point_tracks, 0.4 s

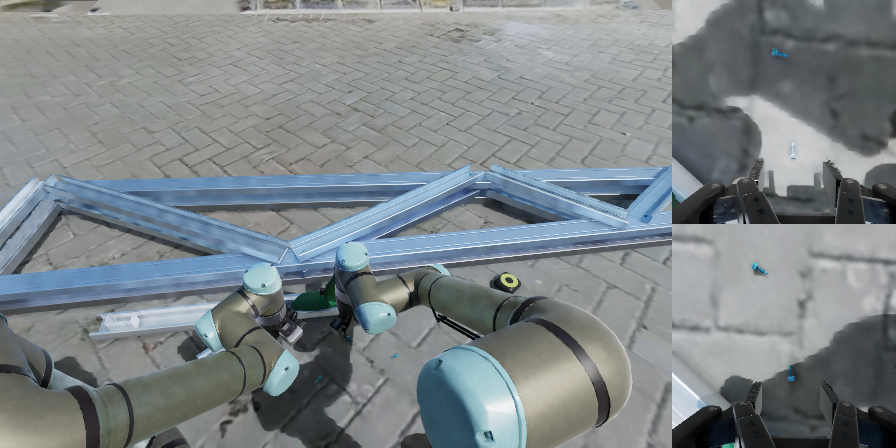R 39 290 1002, 1 71 71, -64 55 -54, 57. L -154 330 966, 1 70 71, -63 56 -54, 57. Camera 985, -1 -71 -71
0: (350.7, 303.1, 0.917)
1: (358.0, 317.1, 1.022)
2: (341.3, 336.2, 0.981)
10: (273.4, 322.8, 0.880)
11: (269.1, 355.7, 0.945)
12: (289.3, 334.9, 0.986)

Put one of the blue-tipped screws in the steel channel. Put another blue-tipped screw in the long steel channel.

0: (350.6, 307.5, 0.931)
1: (357.3, 321.5, 1.035)
2: (342.0, 339.2, 0.996)
10: (274.4, 326.5, 0.894)
11: (270.7, 358.0, 0.960)
12: (289.3, 338.8, 0.998)
